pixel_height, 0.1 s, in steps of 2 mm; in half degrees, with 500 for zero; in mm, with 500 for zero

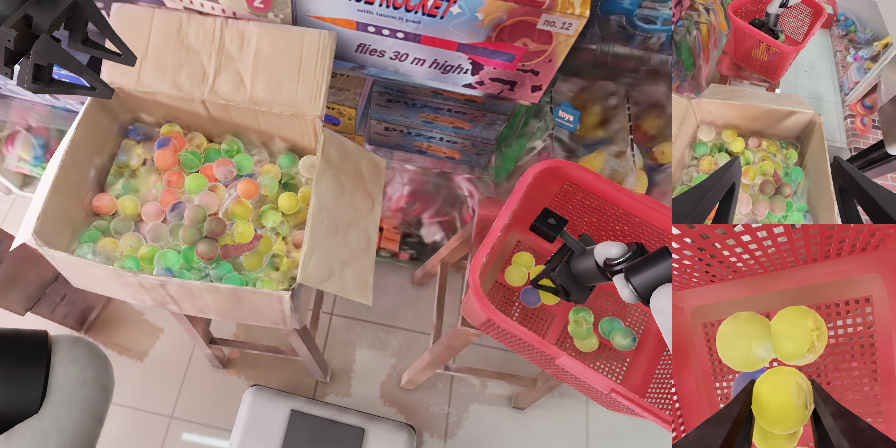R 347 807 256, -36 93 13, 66 15 73, 34. L -243 416 363, 83 50 -26, -15 -25 -96, 57. Camera 1558, -1 91 40, 100 1 0

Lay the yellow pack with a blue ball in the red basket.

R538282368499501501530 L114072571500500500501
